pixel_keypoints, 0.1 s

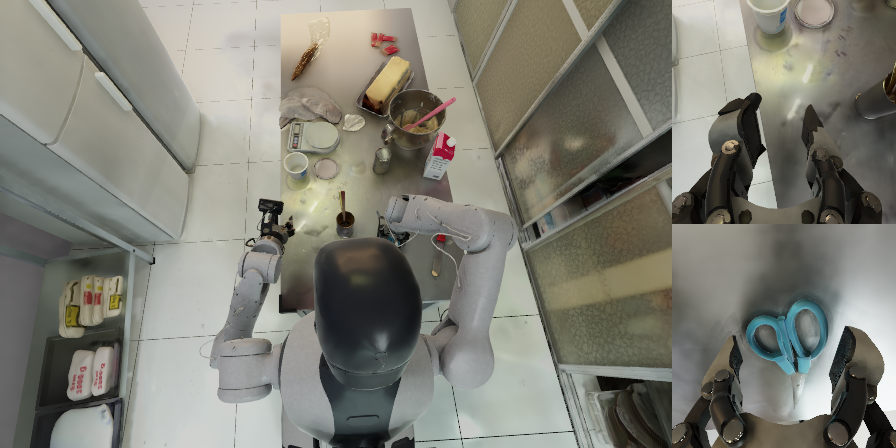R 212 57 1240, 1 38 93, 95 30 -13, 85. L -170 -18 1063, 12 -55 83, 99 13 -6, 34. Camera 1182, -1 -38 -93

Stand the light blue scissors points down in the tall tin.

R560506503542517503568529503 L439524500458493500440490500
